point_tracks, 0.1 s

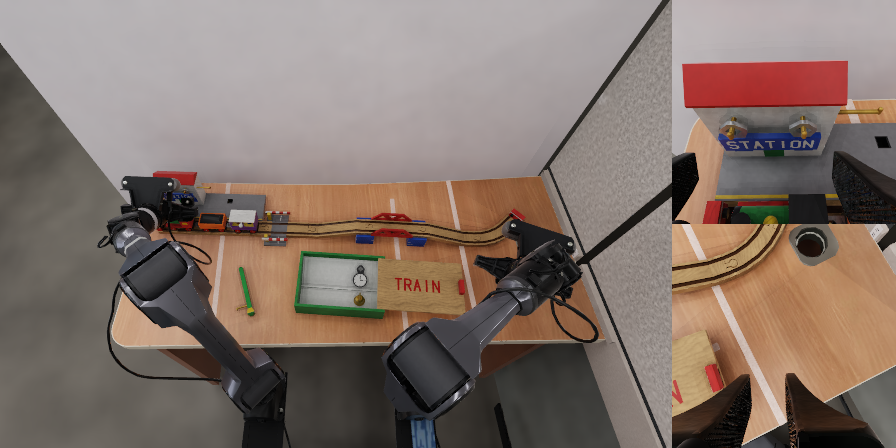R 347 107 806, 17 19 97, 92 33 -23, 22. L -399 -55 994, 1 -33 94, 100 4 0, 87. Camera 921, 0 -50 -86
0: (529.6, 273.6, 0.690)
1: (501.3, 274.5, 0.811)
2: (522.7, 282.1, 0.801)
10: (150.3, 216.9, 0.881)
11: (193.9, 202.2, 0.994)
12: (149.9, 200.5, 0.994)

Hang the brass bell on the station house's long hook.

0: (554.9, 275.4, 0.647)
1: (527.3, 269.7, 0.768)
2: (548.8, 281.6, 0.757)
10: (158.7, 223.0, 0.858)
11: (204.8, 211.9, 0.972)
12: (160.0, 205.4, 0.973)
